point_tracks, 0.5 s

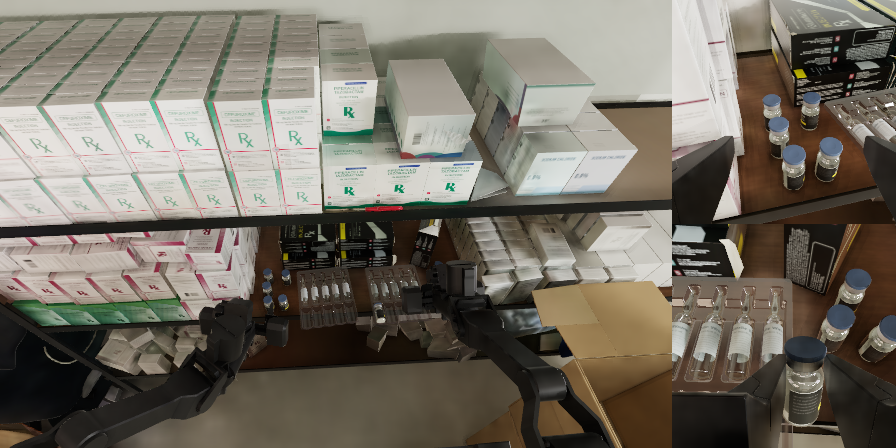R 240 163 870, -7 -10 99, 100 -7 6, 16. L -185 187 801, 14 -44 89, 99 13 -9, 69. Camera 853, 0 -66 -75
0: (451.3, 304.9, 0.751)
1: (425.0, 289.7, 0.869)
2: (439.2, 288.5, 0.871)
10: (235.1, 344.4, 0.695)
11: (274.5, 308.1, 0.797)
12: (237.1, 302.4, 0.806)

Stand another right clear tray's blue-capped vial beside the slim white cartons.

0: (463.0, 317.0, 0.767)
1: (438.3, 290.0, 0.879)
2: (446.9, 289.3, 0.881)
10: (235.1, 344.5, 0.695)
11: (274.3, 308.1, 0.798)
12: (237.1, 302.5, 0.806)
